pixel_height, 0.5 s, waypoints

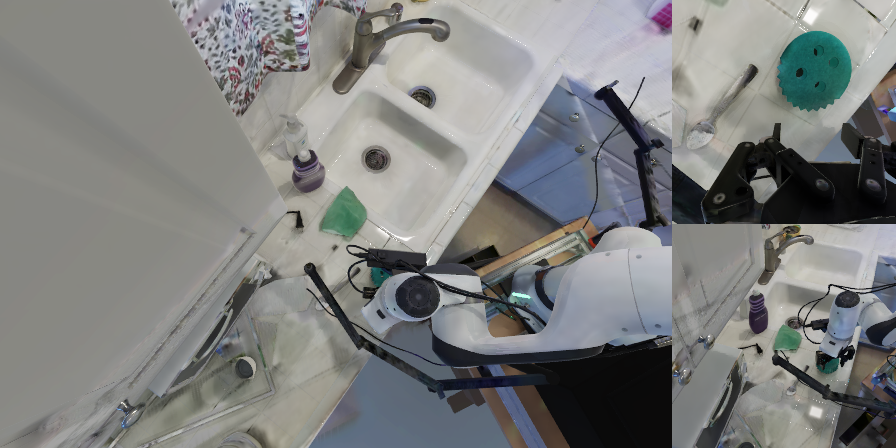R 141 898 -15, 0 100 0, 100 0 -10, 72. Camera 977, 1 98 19, 100 -1 0

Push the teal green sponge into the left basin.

R387287021500502500499
